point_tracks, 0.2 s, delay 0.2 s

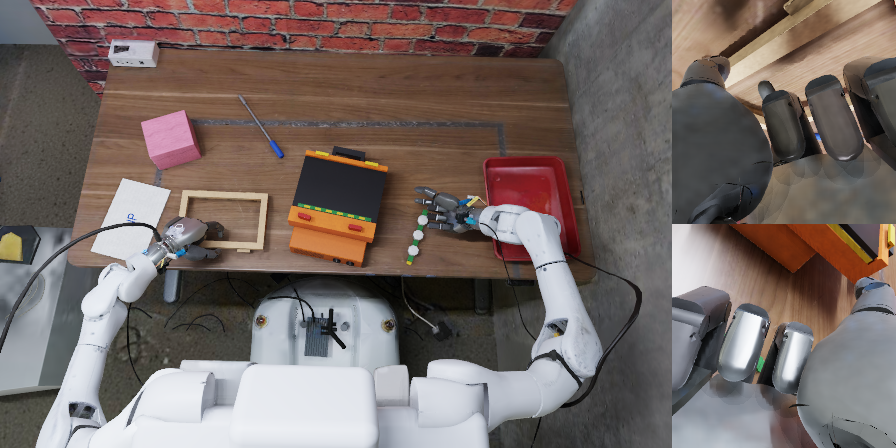R 225 -72 1307, -89 -35 29, -14 -39 -91, 61, tips -26 -121 250, -25 -196 252, -3 -137 150, 18 -140 143, 34 -152 127. L -322 53 1310, 40 30 87, 1 -95 32, 32, tips -46 145 238, -45 184 237, -19 146 142, 0 150 132, 19 159 122. Camera 1306, 1 -32 -95
0: (460.2, 212.6, 1.273)
1: (417.7, 203.9, 1.344)
2: (418.2, 191.0, 1.270)
3: (-0.026, -0.121, 0.250)
4: (-0.025, -0.196, 0.252)
5: (-0.003, -0.137, 0.150)
6: (0.018, -0.140, 0.143)
7: (0.034, -0.152, 0.127)
10: (189.7, 230.6, 1.206)
11: (219.6, 234.2, 1.318)
12: (217.9, 252.2, 1.301)
13: (-0.046, 0.145, 0.238)
14: (-0.045, 0.184, 0.237)
15: (-0.019, 0.146, 0.142)
16: (0.000, 0.150, 0.132)
17: (0.019, 0.159, 0.122)

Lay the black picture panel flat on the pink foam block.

0: (460.3, 212.5, 1.273)
1: (417.8, 203.9, 1.345)
2: (418.2, 190.8, 1.269)
3: (-0.026, -0.122, 0.250)
10: (186.6, 227.6, 1.182)
11: (217.2, 231.0, 1.295)
12: (215.4, 250.2, 1.277)
